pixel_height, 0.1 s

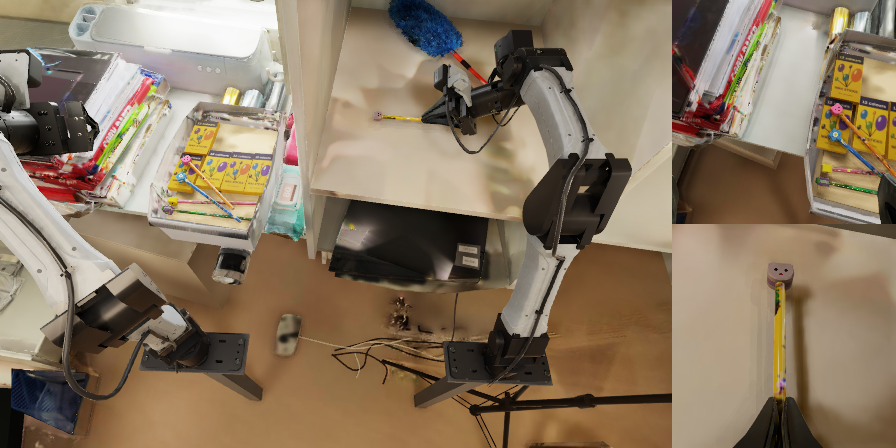R 202 584 592, -80 57 17, 10 -16 98, 5. L -412 441 413, -8 71 70, 99 0 11, 98. Camera 825, 1 87 50, 100 -2 0

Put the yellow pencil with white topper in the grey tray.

R430112263502498505495 L058130383
